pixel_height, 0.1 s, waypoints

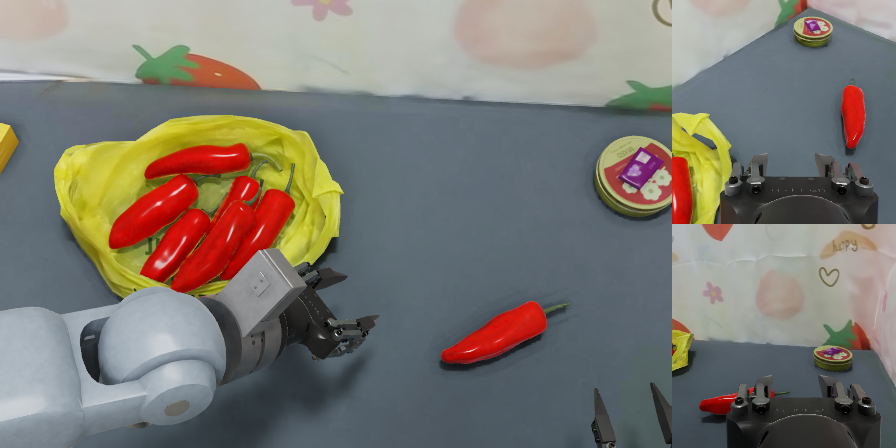R 283 805 167, -8 26 96, 100 -1 9, 53. L 23 839 278, 53 75 40, 60 0 -80, 55. Camera 934, 0 92 40, 100 0 0

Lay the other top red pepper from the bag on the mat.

R626396128500500501501 L249272102499490499501
